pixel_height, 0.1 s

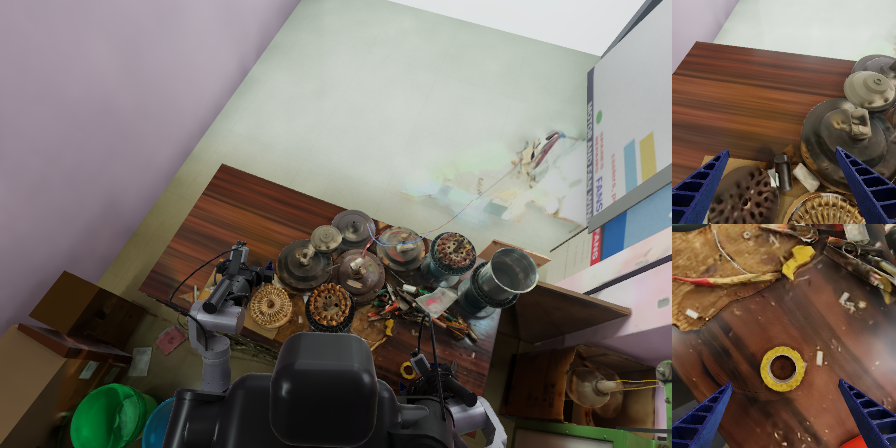R 269 1212 66, -24 87 43, 87 0 50, 103. L -240 1057 389, 14 59 80, 98 1 -18, 103. Camera 1267, 2 90 44, 100 -2 0

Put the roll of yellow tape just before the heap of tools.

R414373055501499500500
